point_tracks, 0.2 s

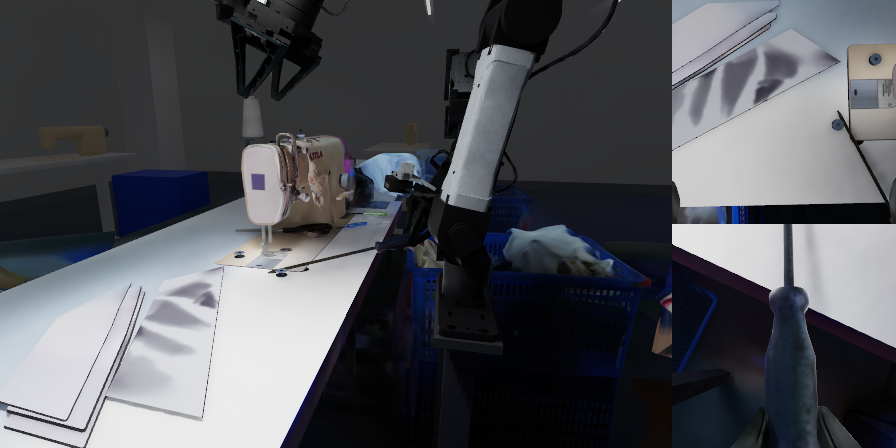R 140 23 744, -53 83 18, -19 -32 93, 23. L -96 -180 532, -44 83 33, 26 -24 94, 98. Camera 265, 0 -97 -25
0: (449.8, 181.2, 0.723)
1: (416.2, 240.6, 0.724)
2: (407.7, 232.4, 0.764)
10: (300.8, -5.6, 0.492)
11: (280.5, 90.8, 0.588)
12: (242.0, 83.7, 0.477)

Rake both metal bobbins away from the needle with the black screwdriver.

0: (449.6, 179.1, 0.722)
1: (418.1, 238.8, 0.726)
2: (413.2, 235.6, 0.744)
